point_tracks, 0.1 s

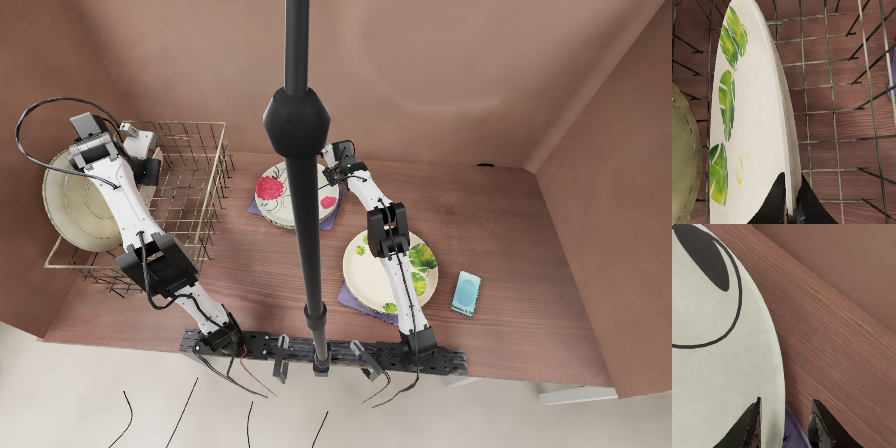R -13 -196 1180, -27 -18 95, 84 -53 13, 20. L -482 -130 835, -10 -2 100, 99 11 10, 3. Camera 964, 2 -54 -84
0: (341.5, 172.2, 1.066)
1: (327.9, 174.1, 1.177)
2: (336.9, 168.6, 1.182)
10: (127.2, 167.5, 0.715)
11: (157.3, 175.2, 0.836)
12: (148.1, 174.0, 0.833)

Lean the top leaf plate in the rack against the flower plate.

0: (341.5, 172.2, 1.066)
1: (327.9, 174.1, 1.177)
2: (336.8, 168.7, 1.182)
10: (122.2, 169.3, 0.718)
11: (153.3, 176.7, 0.838)
12: (145.4, 175.9, 0.837)
